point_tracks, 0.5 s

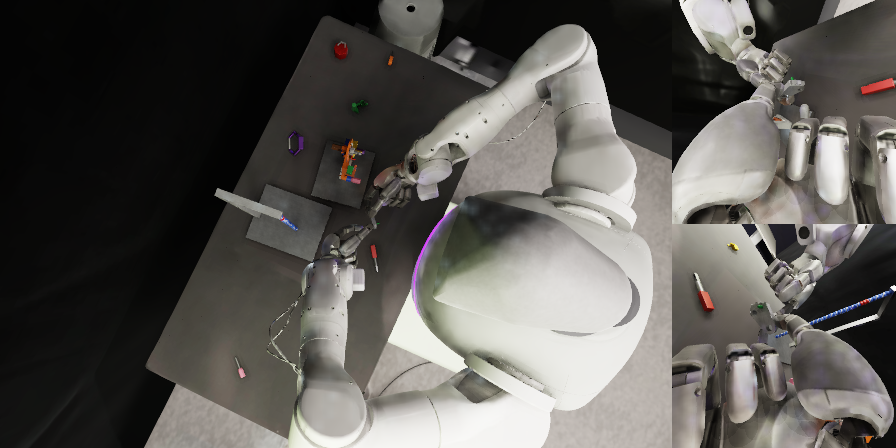R 93 -27 975, -46 88 8, 6 12 -99, 18, tips -50 -74 197, -47 -98 197, -29 -70 100, -9 -76 95, 8 -85 85. L 75 15 963, 82 -43 38, -40 5 91, 40, tips -49 72 196, -47 121 196, -23 78 97, -4 79 90, 17 85 83. Camera 1089, 0 -9 -100
0: (392.4, 173.4, 0.965)
1: (370.0, 213.1, 0.993)
2: (372.2, 214.5, 0.956)
3: (-0.050, -0.074, 0.197)
4: (-0.047, -0.098, 0.197)
5: (-0.029, -0.070, 0.100)
6: (-0.009, -0.076, 0.095)
7: (0.008, -0.085, 0.085)
10: (326.8, 250.3, 0.917)
11: (359.4, 230.0, 0.991)
12: (370.3, 229.1, 0.935)
13: (-0.049, 0.072, 0.196)
14: (-0.047, 0.121, 0.196)
15: (-0.023, 0.078, 0.097)
16: (-0.004, 0.079, 0.090)
17: (0.017, 0.085, 0.083)

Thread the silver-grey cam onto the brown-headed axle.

0: (392.4, 173.4, 0.965)
1: (370.5, 213.4, 0.984)
2: (371.6, 214.1, 0.965)
10: (323.9, 251.7, 0.913)
11: (356.6, 231.3, 0.988)
12: (367.9, 230.5, 0.931)
14: (-0.046, 0.120, 0.196)
